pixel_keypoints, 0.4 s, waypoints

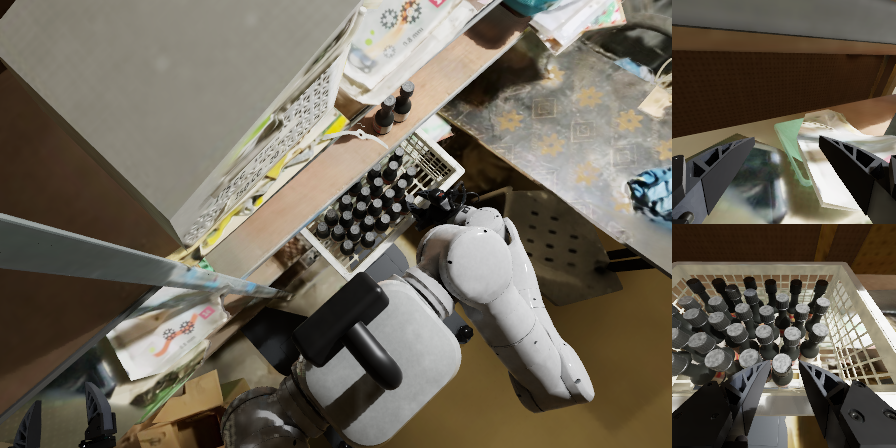R 227 -63 1069, -48 -35 80, 72 -68 14, 36. L -439 282 614, -34 -84 43, 94 -34 8, 90. Camera 858, 0 -19 -98

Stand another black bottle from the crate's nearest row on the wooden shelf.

R606487518571475518582458516
